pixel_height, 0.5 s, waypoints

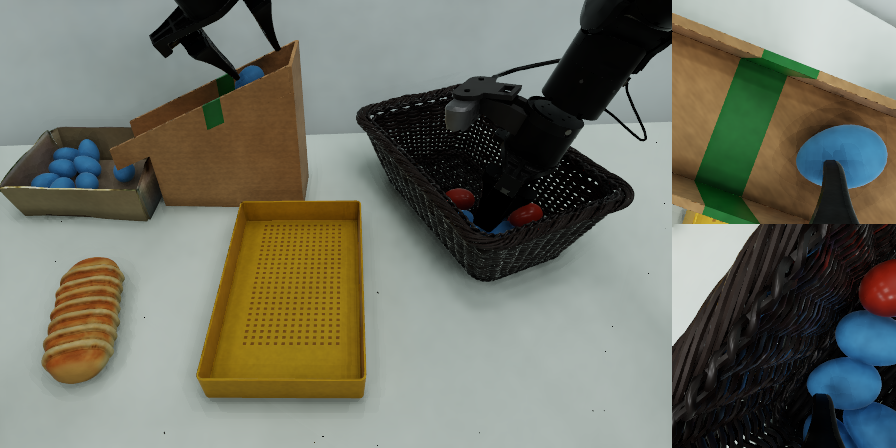R 168 356 426, -29 96 1, 51 15 85, 50. L -102 222 542, 35 87 35, 83 -46 30, 49. Camera 416, -2 66 75, 100 2 0

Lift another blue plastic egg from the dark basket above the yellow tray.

R481229033497499500501 L234028238488490483501
